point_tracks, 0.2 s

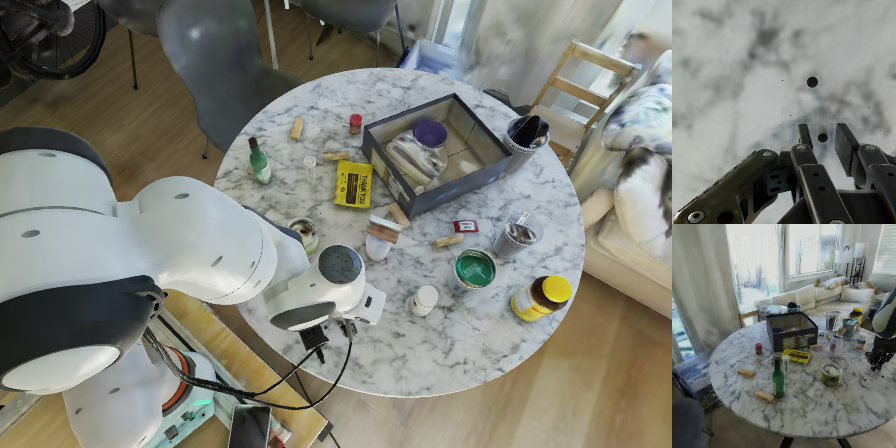R 8 218 912, 1 45 89, -39 -82 42, 25. Camera 933, 0 -45 -89
0: (339.5, 302.2, 0.805)
1: (343.1, 324.9, 0.903)
2: (335.6, 307.4, 0.922)

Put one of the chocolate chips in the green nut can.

0: (341.2, 300.9, 0.816)
1: (344.4, 323.5, 0.913)
2: (336.9, 306.5, 0.932)
